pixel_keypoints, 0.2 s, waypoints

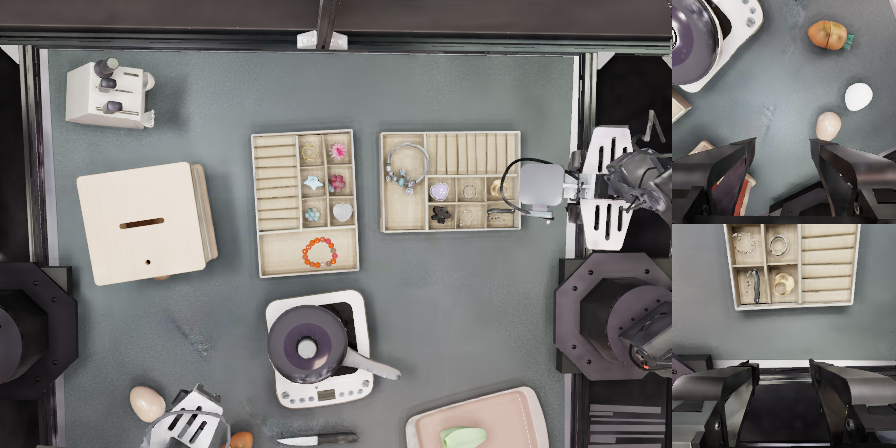R 329 -50 762, -6 -5 100, 2 -100 -5, 39. L -193 249 714, -8 -7 99, -56 83 2, 46. Camera 868, 7 7 -99

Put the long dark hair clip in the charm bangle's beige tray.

R785445500735481500736413500 L325854499334817499360758499
